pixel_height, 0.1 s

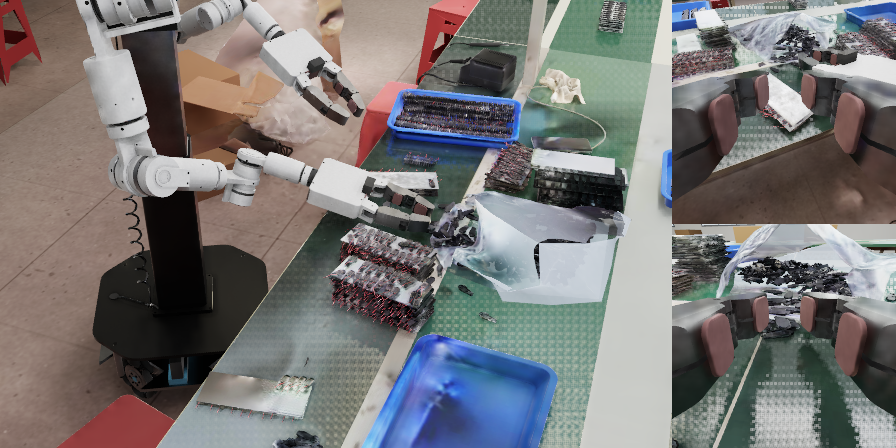R 215 1095 1636, 94 24 -24, -26 3 -97, 43. L 41 958 1901, 67 46 -59, -67 4 -74, 47. Base. Camera 1131, 0 56 83, 100 0 0

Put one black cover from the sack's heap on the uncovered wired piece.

R428218035501499499494 L352115173500500500499 B500500500
